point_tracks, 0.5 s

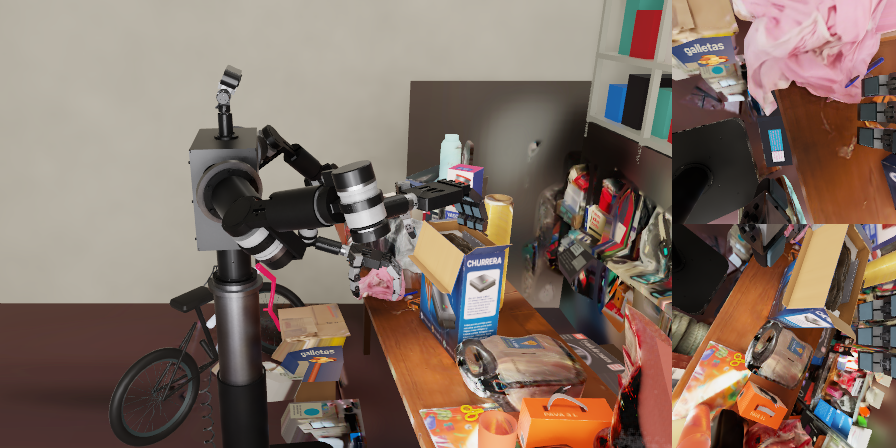R 255 19 1560, 2 91 42, -100 0 7, 114, tips -112 -40 144, -161 -173 131, -137 -196 131, -109 -214 123. L 117 249 2141, -22 95 24, 84 6 54, 114, tips -110 44 143, -159 172 129, -134 193 125, -108 213 116. Base. Camera 1027, 0 -94 -34
0: (434.7, 188.6, 1.510)
1: (458.3, 231.2, 1.556)
2: (407.0, 230.9, 1.565)
3: (-0.112, -0.040, 0.144)
4: (-0.161, -0.173, 0.131)
5: (-0.137, -0.196, 0.131)
6: (-0.109, -0.214, 0.123)
10: (376.3, 261.9, 2.113)
11: (383.0, 292.7, 2.178)
12: (353.1, 292.7, 2.105)
13: (-0.110, 0.044, 0.143)
14: (-0.159, 0.172, 0.129)
15: (-0.134, 0.193, 0.125)
16: (-0.108, 0.213, 0.116)
base: (0.000, 0.000, 0.000)

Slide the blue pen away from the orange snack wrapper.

0: (434.7, 188.6, 1.510)
1: (458.3, 231.1, 1.556)
2: (407.1, 230.9, 1.565)
5: (-0.136, -0.195, 0.131)
10: (378.8, 261.8, 2.127)
11: (385.8, 292.9, 2.188)
12: (354.8, 291.6, 2.124)
15: (-0.134, 0.193, 0.126)
